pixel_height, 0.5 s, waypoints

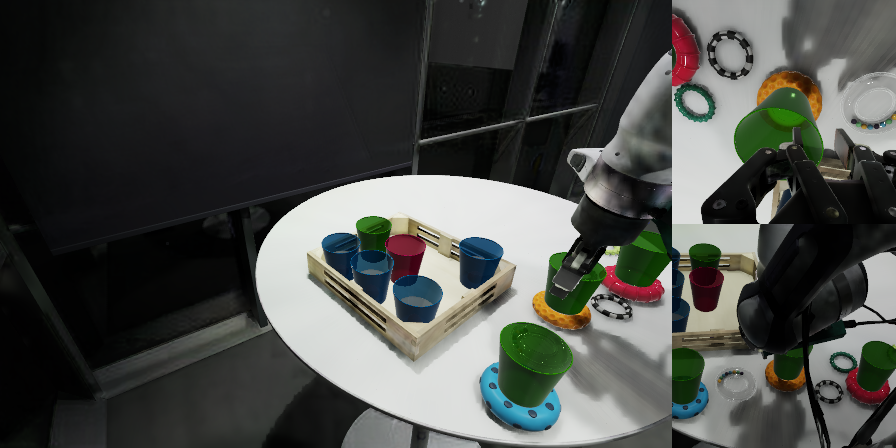R 351 358 421, -2 98 19, -73 12 -67, 36. Camera 448, -2 49 87, 100 4 0

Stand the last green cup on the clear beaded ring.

R576267127499500502503
